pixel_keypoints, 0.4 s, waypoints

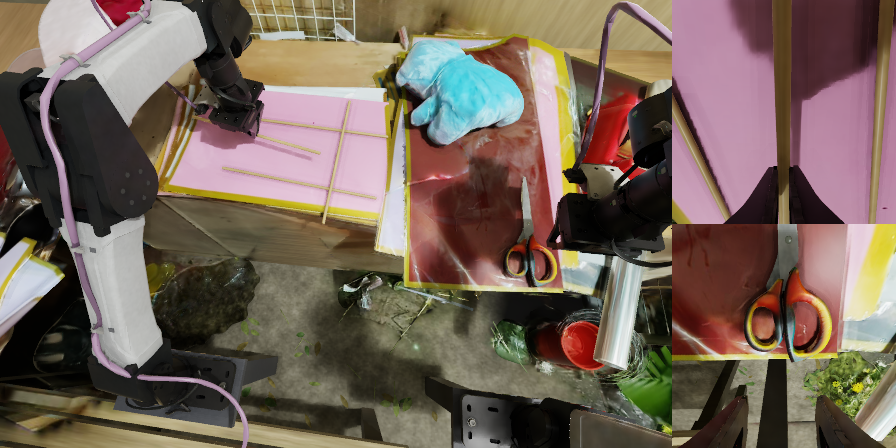R 343 28 454, 6 38 92, 99 13 -12, 33. L -171 -190 629, 8 34 94, 35 -89 29, 5. Camera 585, -6 -37 -93

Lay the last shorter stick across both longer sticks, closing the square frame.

R797478500709525500751533499 L392281442420346452414357457
